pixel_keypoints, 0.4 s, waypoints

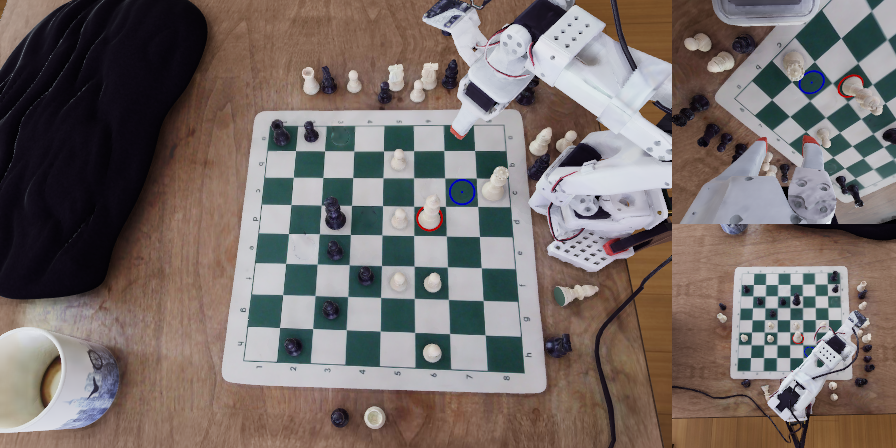R 151 -119 546, -2 23 97, -72 68 -17, 30. Camera 575, -9 -36 -93

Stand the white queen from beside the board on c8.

done
